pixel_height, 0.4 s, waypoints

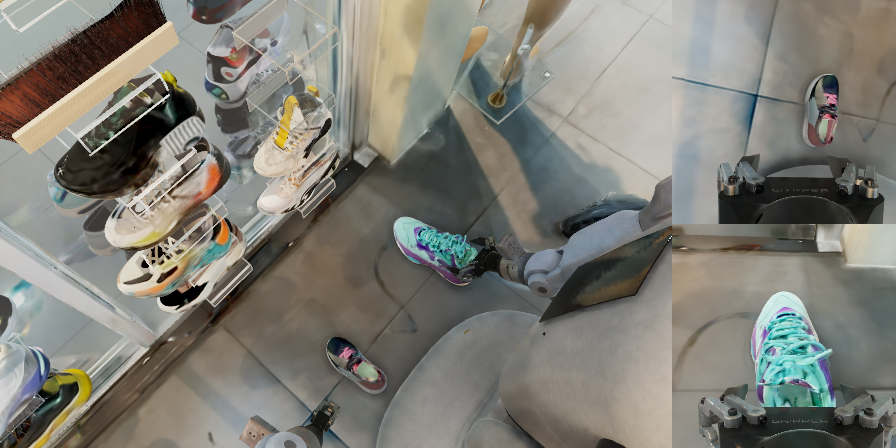R 324 1257 486, -43 79 45, 67 -5 74, 99. L -19 1087 60, 22 94 26, 46 -33 82, 75. Camera 1355, 0 91 42, 100 0 0

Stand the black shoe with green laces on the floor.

R456239206500493501499 L327424268500500500501
